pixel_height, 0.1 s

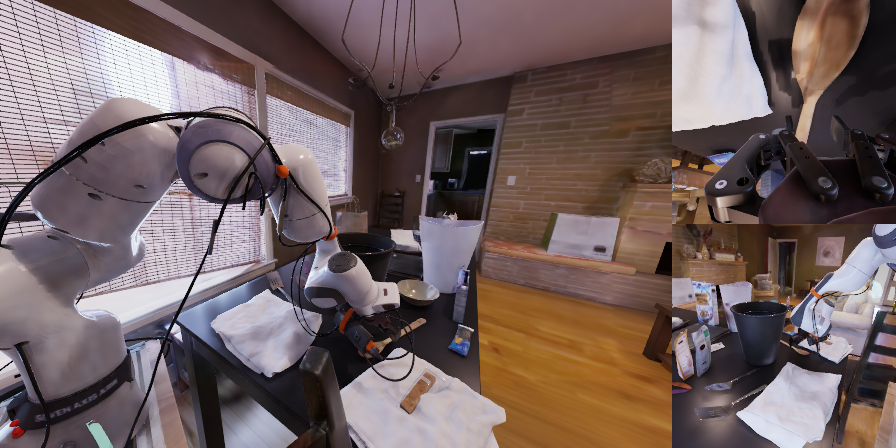R 171 477 579, 46 83 32, -56 -1 83, 46. Camera 510, 0 22 98, 100 -1 0

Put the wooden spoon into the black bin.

R390335024501499498500
